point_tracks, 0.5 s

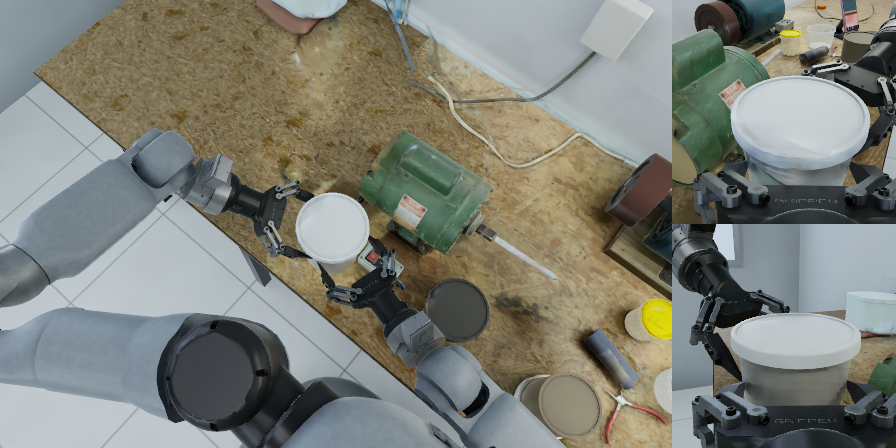R 8 41 922, -54 -67 50, 83 -52 21, 98. L -31 16 932, 83 37 42, -22 91 -36, 98. Camera 1034, 0 -37 -93
0: (379.4, 296.4, 0.862)
1: (312.9, 264.1, 0.910)
2: (367.2, 229.8, 0.934)
10: (260.0, 207.5, 0.881)
11: (311.1, 263.0, 0.911)
12: (326.1, 203.5, 0.953)

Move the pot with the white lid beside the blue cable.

0: (363.4, 286.8, 0.873)
1: (307.3, 249.7, 0.924)
2: (343.0, 227.1, 0.940)
10: (248.2, 203.9, 0.891)
11: (302.4, 248.6, 0.925)
12: (313.0, 209.6, 0.953)
